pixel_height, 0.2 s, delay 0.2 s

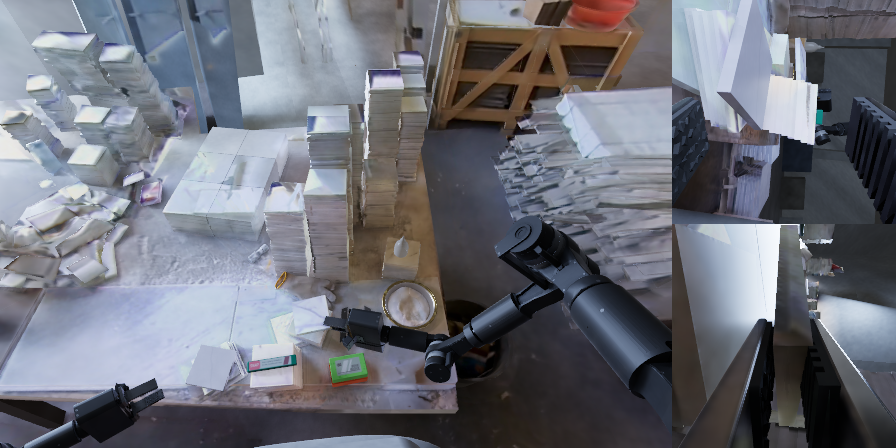R -40 937 431, -95 16 28, -15 -99 5, 10. L -448 933 265, 83 15 55, 12 -99 8, 57. Camera 1029, -2 78 63, 100 3 0

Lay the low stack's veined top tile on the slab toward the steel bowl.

R332321101502503500490 L154391096500500500501
